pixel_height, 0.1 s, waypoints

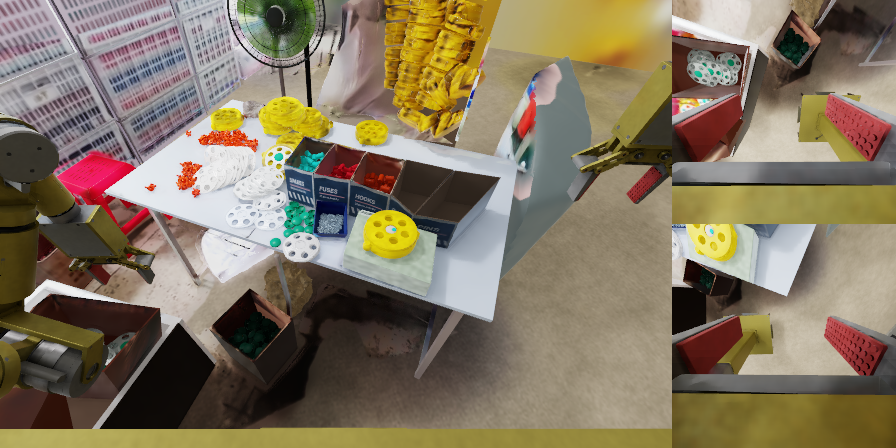R 424 354 366, -1 100 -1, 100 1 -4, 83. L -424 578 348, 3 100 0, 100 -3 1, 83. Base. Camera 831, 0 75 66, 100 -1 0

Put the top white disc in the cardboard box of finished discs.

L130280253 B515499483
